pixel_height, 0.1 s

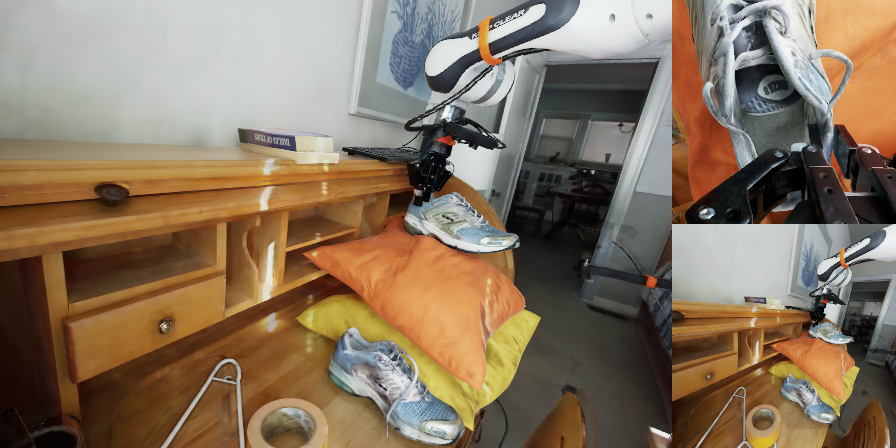R 219 136 762, -10 99 -9, -84 -13 -53, 13. Camera 472, 3 27 96, 99 -11 0

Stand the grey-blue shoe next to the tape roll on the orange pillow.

R419210312498499502487
